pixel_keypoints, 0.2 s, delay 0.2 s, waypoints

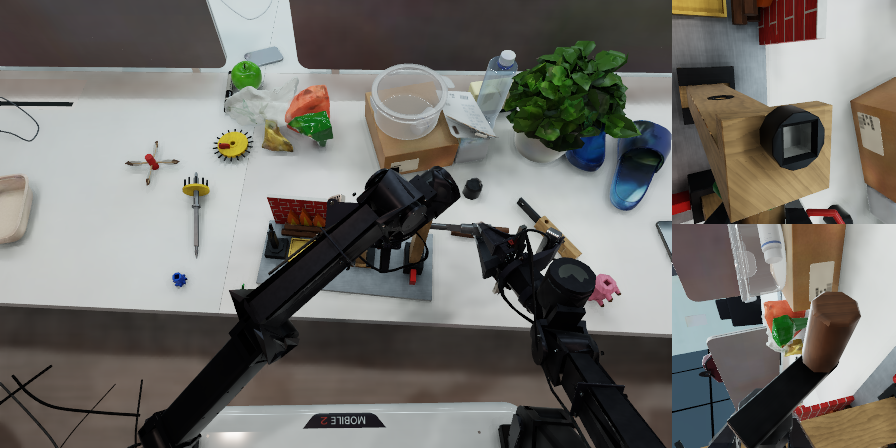R 256 16 766, -39 -66 64, 2 69 72, 22. L 78 -4 790, -8 2 100, 7 -100 2, 21. Camera 863, -4 -48 -88

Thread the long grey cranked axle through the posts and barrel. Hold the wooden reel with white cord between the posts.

R681590503638509512636520492 L556496500543483500542512500
